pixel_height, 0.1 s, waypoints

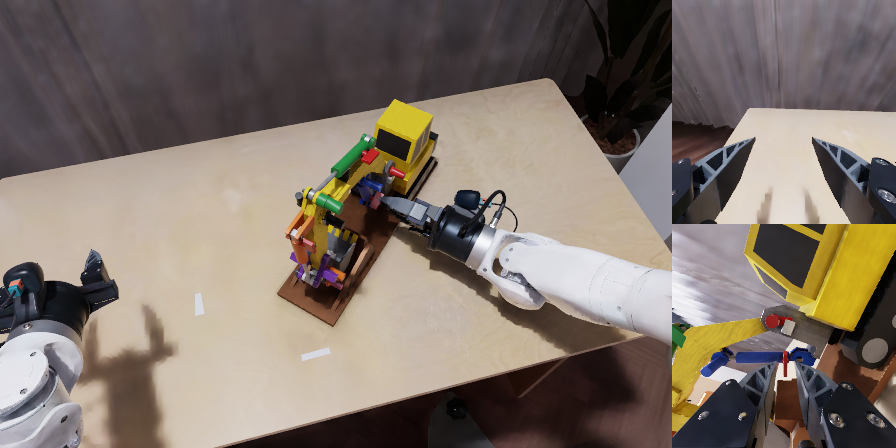R 87 727 497, -85 0 52, 18 94 29, 21. L -361 619 326, -28 43 86, 95 0 31, 68. Camera 819, 0 84 54, 100 0 0

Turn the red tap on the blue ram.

R384205091500501499499 L066267200500500500501
